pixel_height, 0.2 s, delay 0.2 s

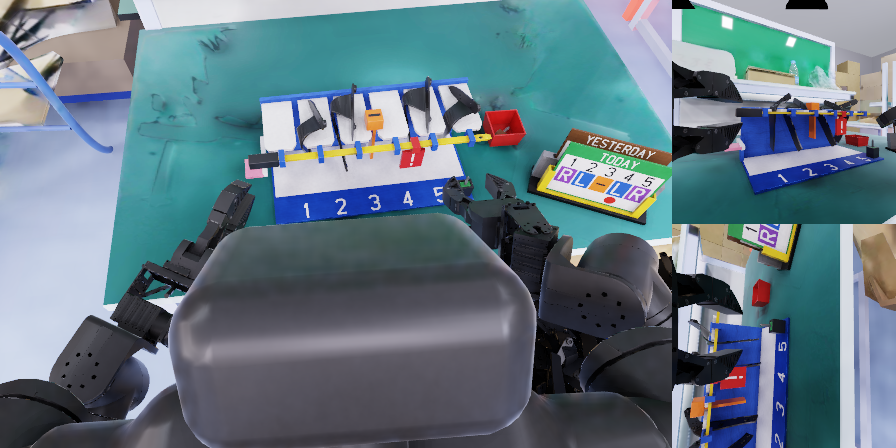R 237 654 455, 0 52 85, -100 7 -5, 54. L -156 634 421, 37 -1 93, 0 100 0, 30. Camera 775, 0 87 50, 100 0 0

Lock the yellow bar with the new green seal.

R478187084502490507501 L243194141500500500501
